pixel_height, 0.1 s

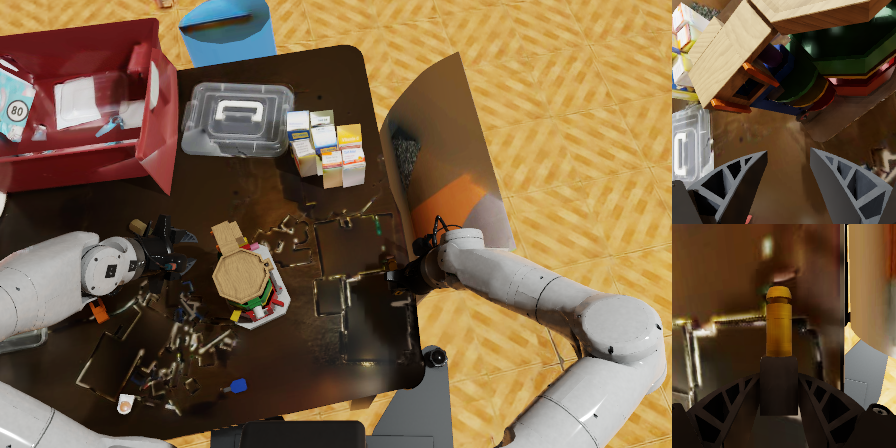R 122 1168 322, -39 92 5, 92 39 6, 24. L -307 1021 363, 40 83 39, -16 48 -86, 44. Camera 1194, -1 92 38, 100 1 0

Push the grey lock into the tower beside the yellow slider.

R399287041500500500476 L191251173500500500501
